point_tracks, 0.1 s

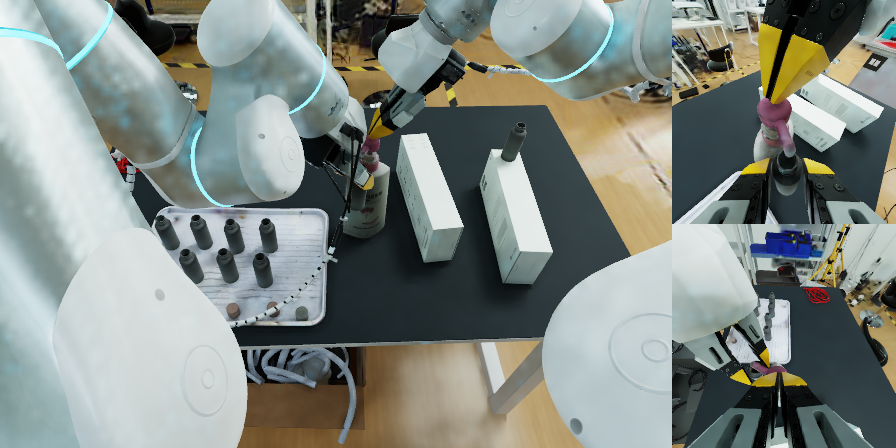R 66 -159 756, -58 53 62, -3 -78 63, 0. L 43 -81 783, 43 24 87, 72 49 -50, 34. Camera 757, 1 -63 -78
0: (422.6, 81.9, 0.681)
1: (374.5, 136.1, 0.750)
2: (373.6, 128.6, 0.762)
10: (330.2, 153.5, 0.679)
11: (371.2, 185.7, 0.770)
12: (349.0, 172.7, 0.796)

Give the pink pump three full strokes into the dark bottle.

0: (423.5, 79.7, 0.679)
1: (375.3, 134.2, 0.748)
2: (374.3, 126.8, 0.760)
10: (330.3, 153.6, 0.679)
11: (367.1, 183.3, 0.774)
12: (353.0, 175.0, 0.791)
